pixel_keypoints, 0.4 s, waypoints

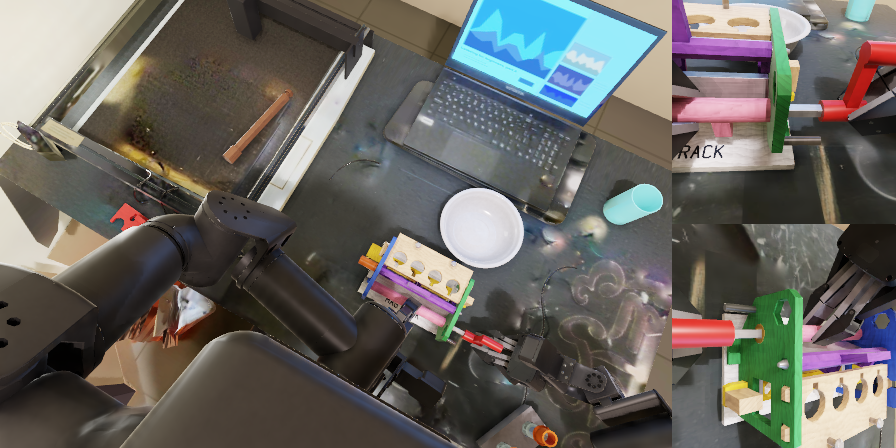R 286 233 809, -61 -13 79, 48 -85 23, 18. L 148 169 823, 54 -31 78, -33 78 54, 19. Camera 899, 0 -28 -96

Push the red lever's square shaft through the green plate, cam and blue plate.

R700709501638680503642667498 L546674500572631494576622506
